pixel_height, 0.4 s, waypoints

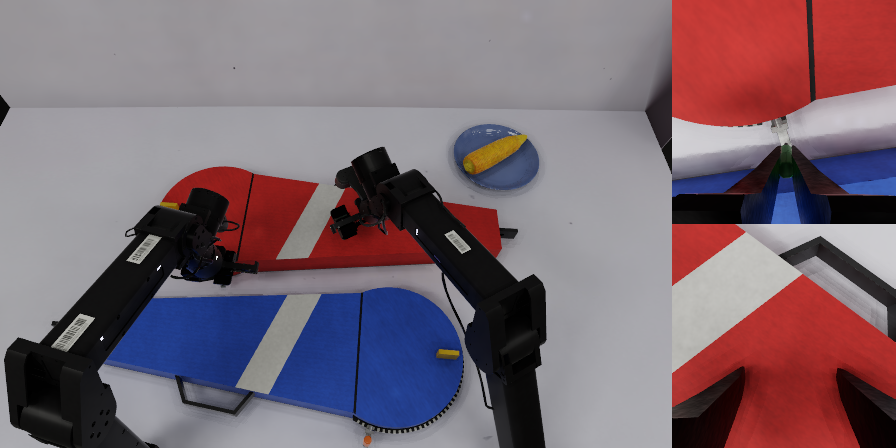R 55 815 516, -21 89 41, 89 0 46, 69. L -215 809 382, 3 98 19, 99 0 -13, 12. Camera 880, 0 85 52, 100 0 0

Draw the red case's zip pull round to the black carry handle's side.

R364226038492500496501 L186276064498499501492
